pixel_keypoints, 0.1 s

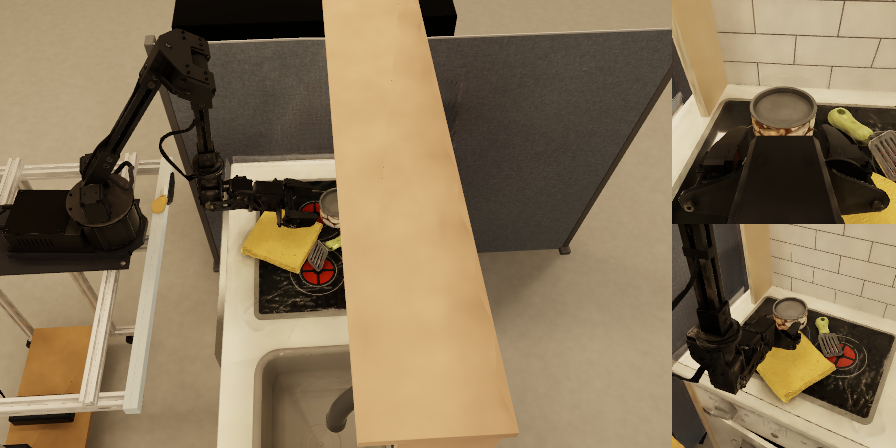R -47 -33 1059, 95 6 30, 14 79 -59, 56. Camera 871, 0 -60 -80

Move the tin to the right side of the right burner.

R408461508476444508481496508
